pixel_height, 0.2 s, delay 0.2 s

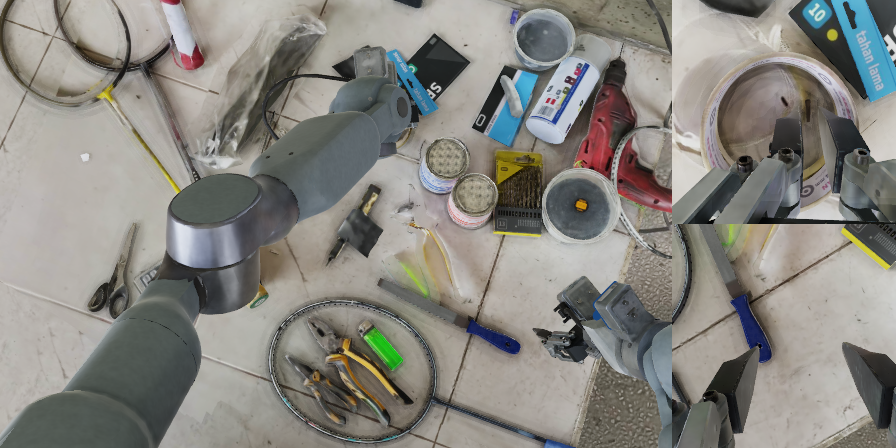R 300 1330 205, -31 90 31, 74 3 67, 56. L 93 1434 537, 17 93 32, 98 -20 6, 12. Camera 1452, 0 97 25, 100 0 0

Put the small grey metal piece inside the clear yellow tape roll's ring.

R552318121500500500501 L393120017500500501501
